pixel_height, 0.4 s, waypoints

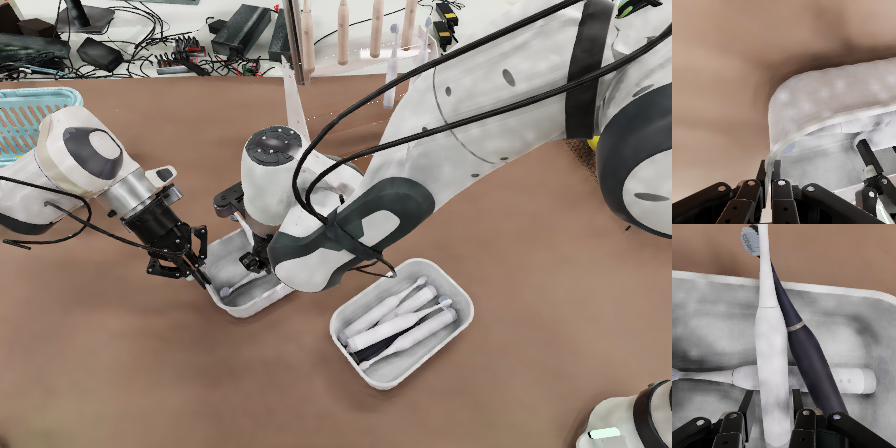R -119 719 438, -12 99 12, 74 1 67, 33. L -245 705 392, 53 74 -41, 80 -26 55, 7. Camera 769, 0 80 59, 100 0 0

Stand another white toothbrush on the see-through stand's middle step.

R270261041502498501497 L204280064500500500493
